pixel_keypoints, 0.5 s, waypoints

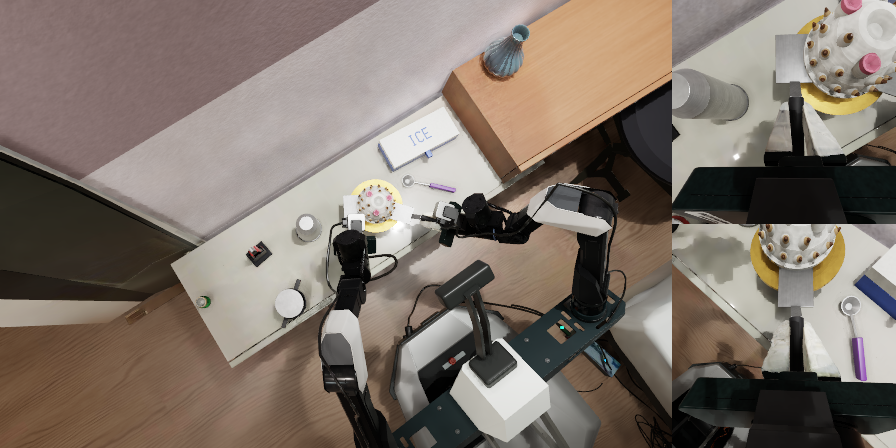R 246 -13 1332, -73 -13 67, 29 -95 14, 16. L 48 17 1316, -3 -53 85, 100 -5 0, 16. Camera 1418, 0 -15 -99

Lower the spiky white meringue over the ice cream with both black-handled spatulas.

R631502501590498502591487501 L520550506521510505513511505
